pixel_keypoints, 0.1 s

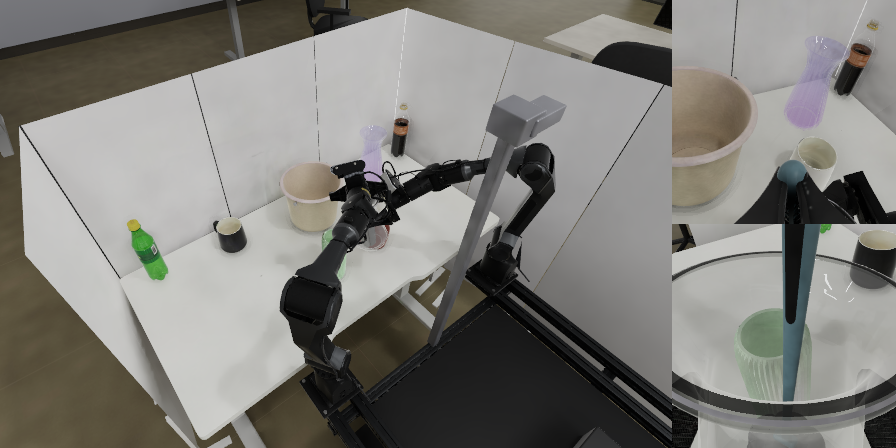R 86 -29 1147, -87 47 16, -22 -67 71, 76. L 56 -111 1069, 2 -38 93, 97 -21 -10, 2. Camera 1049, 0 -69 -72

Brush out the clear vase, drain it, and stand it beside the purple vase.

R567455500533495513527476488 L522464506524443507519445506
